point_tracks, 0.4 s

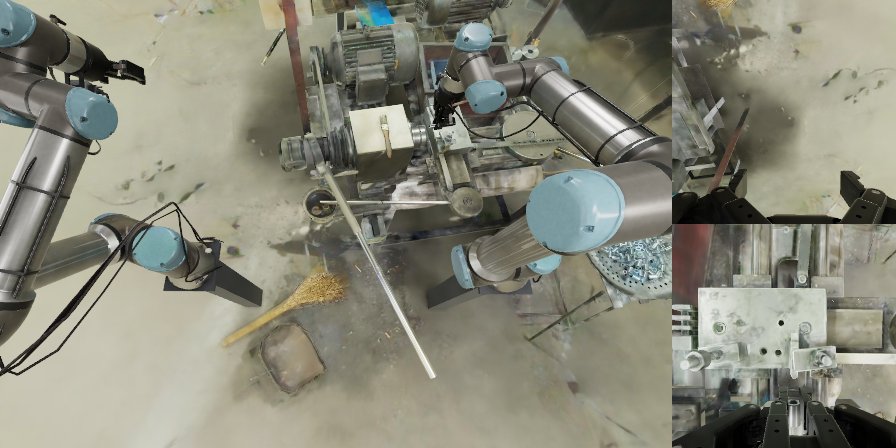R 317 -312 1037, 2 35 94, 15 92 -35, 14. L -521 -357 824, 2 -13 99, -100 -3 2, 88. Camera 1846, -2 -34 -94
0: (449.3, 96.6, 0.924)
1: (436.2, 119.5, 1.043)
2: (439.0, 128.5, 1.030)
10: (89.5, 63.0, 0.705)
11: (104.6, 79.6, 0.825)
12: (147.5, 80.5, 0.824)

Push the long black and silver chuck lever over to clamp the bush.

0: (446.7, 100.4, 0.940)
1: (434.6, 124.3, 1.056)
2: (436.3, 129.6, 1.049)
